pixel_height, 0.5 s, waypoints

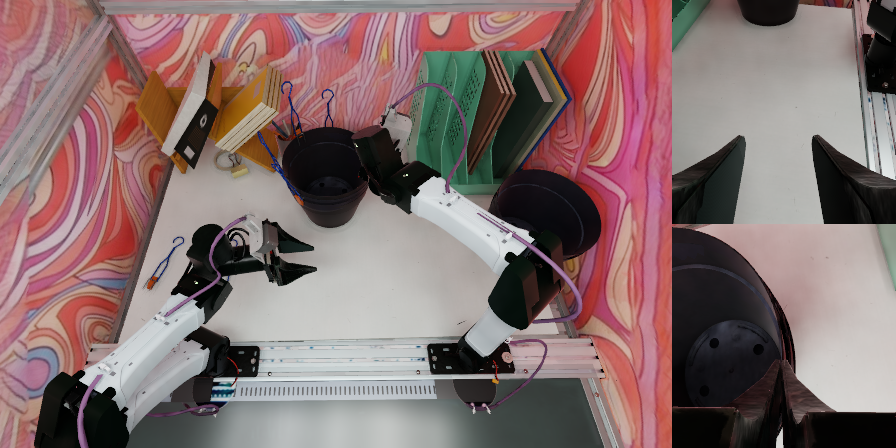R 88 617 533, 5 47 88, 96 20 -17, 1. L -61 637 289, 99 2 17, 17 -2 -99, 48. Camera 849, -1 86 50, 100 1 0

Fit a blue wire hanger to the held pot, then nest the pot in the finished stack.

R372166226498499498523 L310257212500500500501
